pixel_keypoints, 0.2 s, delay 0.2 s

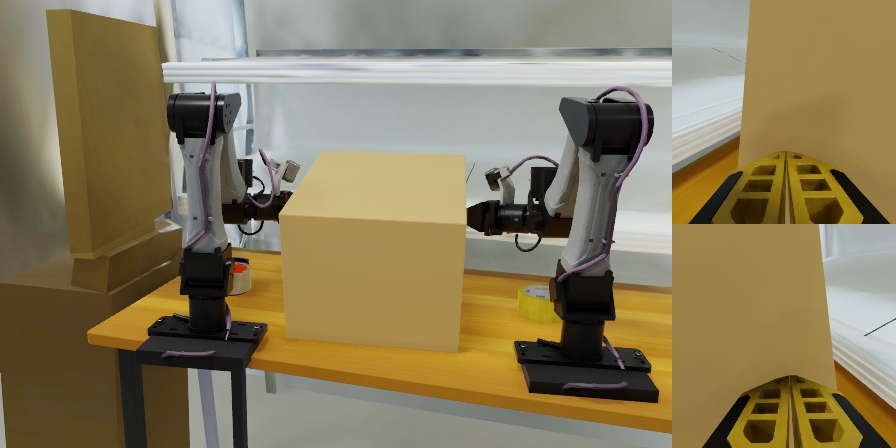R 268 -17 1281, -76 -5 65, 65 -4 76, 0. L -44 -37 1337, 94 -1 33, 33 10 -94, 0. Camera 461, 1 -97 -24

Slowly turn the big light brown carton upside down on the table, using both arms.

R692439445629429441634427442 L435426461495425448493422449
